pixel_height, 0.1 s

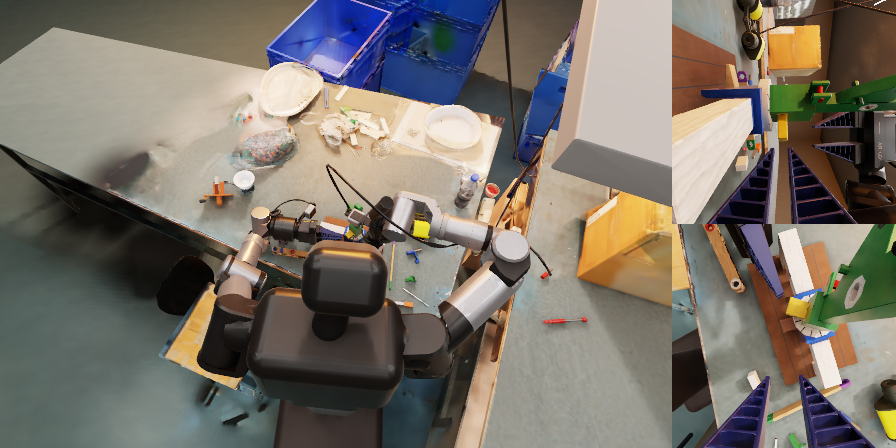R 115 1068 526, -28 94 22, 53 -4 85, 30. L 26 1128 579, 100 1 -9, 1 -100 0, 15. Camera 1221, 1 87 49, 100 -1 0

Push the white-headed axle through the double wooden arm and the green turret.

R368250135497490495501 L334236096497497503499
